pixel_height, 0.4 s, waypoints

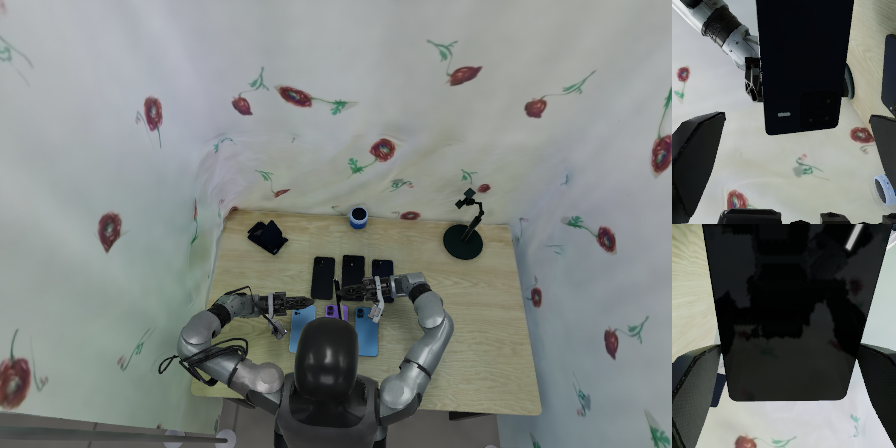R 29 1034 360, -99 12 -10, -9 -96 -26, 73. L -54 1028 331, 99 7 9, -9 96 26, 81. Camera 1206, 1 87 48, 100 -1 0

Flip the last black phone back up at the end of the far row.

R337289187502505515459 L312303183500502492501
